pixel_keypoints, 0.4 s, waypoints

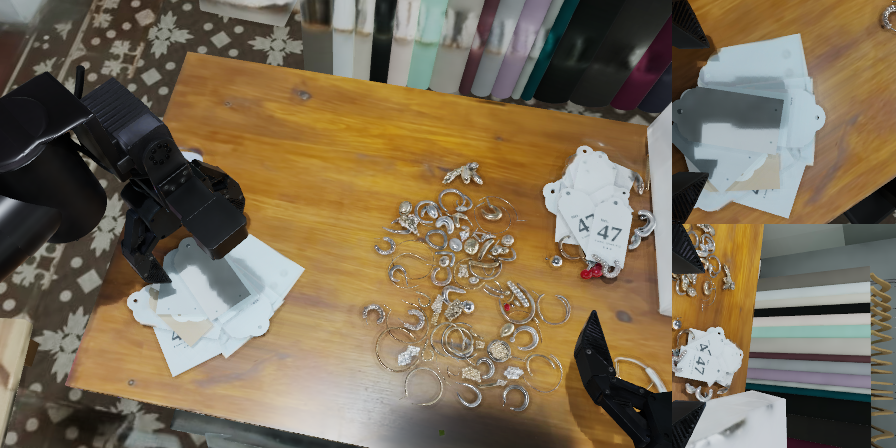R 319 84 654, -2 -77 64, 100 -2 1, 103. L -172 37 789, 8 51 86, -71 63 -31, 103. Camera 786, 0 -41 -91

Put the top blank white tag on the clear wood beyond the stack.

L354478512335588516415509510
